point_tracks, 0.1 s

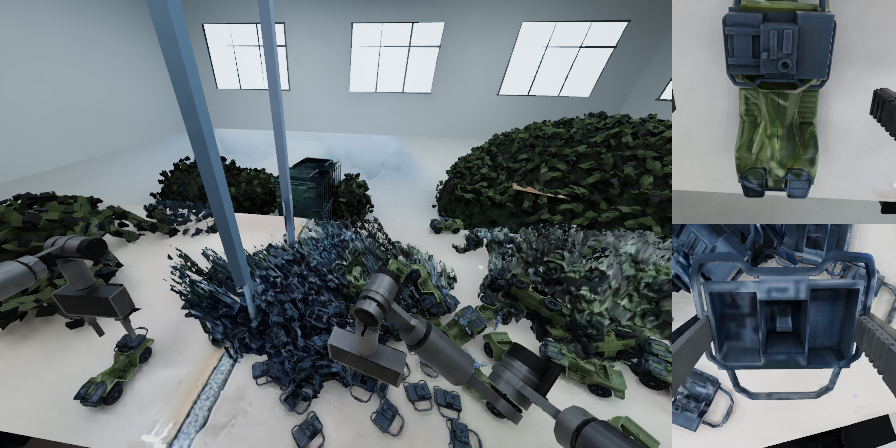R 72 393 584, 5 78 63, 92 20 -33, 65. L -653 326 680, -2 88 47, 100 4 -4, 92. Base. Camera 787, 1 -85 -53
0: (365.4, 358.5, 0.509)
1: (348.6, 370.8, 0.599)
2: (380.5, 385.0, 0.570)
10: (97.8, 304.6, 0.624)
11: (134.7, 334.8, 0.678)
12: (98.5, 332.4, 0.682)
base: (0.000, 0.000, 0.000)

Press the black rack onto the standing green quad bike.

0: (365.4, 359.0, 0.509)
1: (356.0, 374.5, 0.591)
2: (372.6, 381.8, 0.577)
10: (97.7, 304.5, 0.624)
11: (134.7, 334.7, 0.678)
12: (98.4, 332.3, 0.682)
base: (0.000, 0.000, 0.001)
